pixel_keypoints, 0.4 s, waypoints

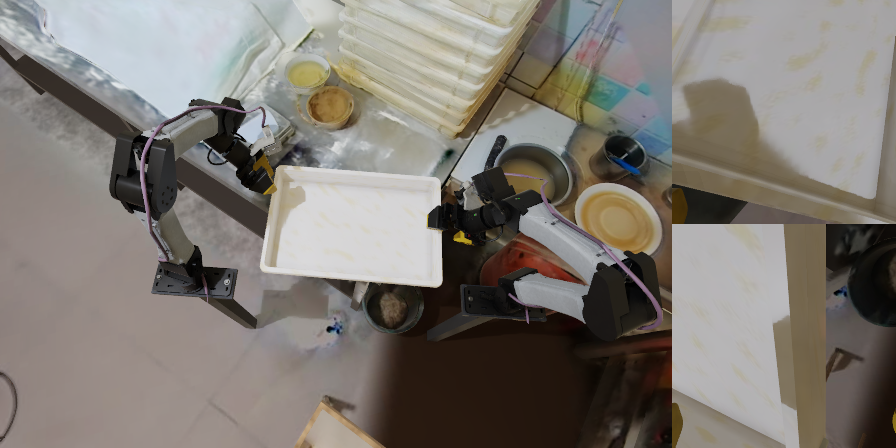R 279 19 995, -53 26 81, 84 32 44, 94. L -170 -114 1006, 66 54 52, 22 52 -83, 94. Camera 1003, 1 -38 -92

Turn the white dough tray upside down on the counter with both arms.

R649499536592498500614520526 L381447503429484486418473501
